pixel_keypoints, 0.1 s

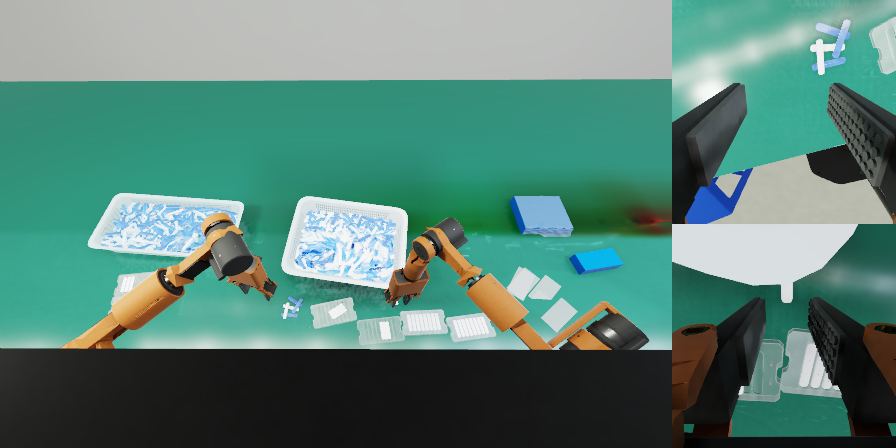R 183 224 927, 1 53 85, 98 -16 9, 29. L -201 177 823, 0 53 85, 95 25 -16, 54. Base. Camera 944, 0 -53 -85

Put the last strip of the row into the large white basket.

R570593505555617505569614504 L411574500435607501410597499 B500500500
